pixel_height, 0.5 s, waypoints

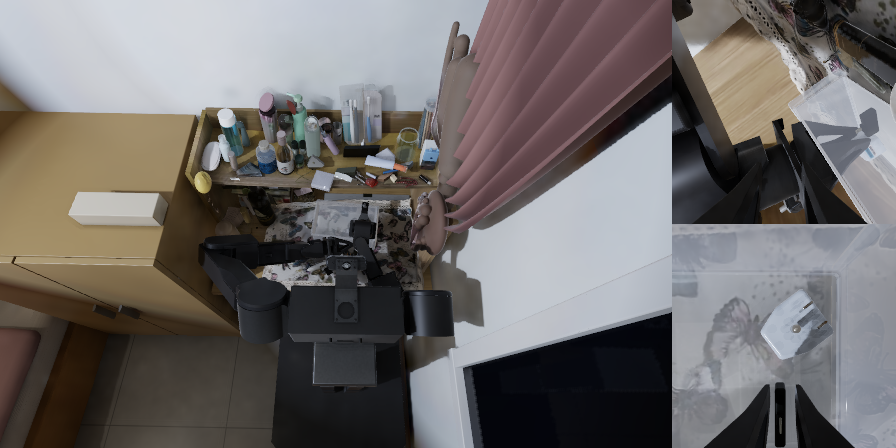R 120 1270 627, 9 91 40, 99 -4 -14, 17. L 58 1200 534, 96 15 22, -24 81 53, 28. Camera 1303, 1 89 46, 100 -1 0

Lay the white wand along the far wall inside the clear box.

R364230034501501500501 L349244103499501501501
